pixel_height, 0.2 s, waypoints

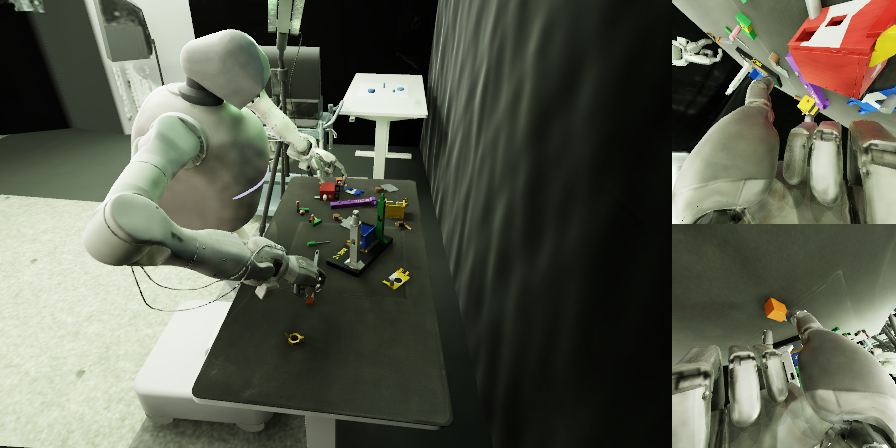R -81 763 862, 8 97 23, -99 5 15, 35, tips -53 -73 197, -51 -116 196, -28 -80 96, -7 -84 89, 10 -90 78. L -17 732 1491, 22 71 -68, 95 2 33, 78, tips -54 50 198, -53 142 198, -26 77 97, -6 79 93, 13 85 83. Camera 816, 0 53 85, 100 0 0

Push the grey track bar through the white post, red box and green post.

R308289053500500500502t500499500i500501500 L329181074530521494502t500501500i500499500l500500500
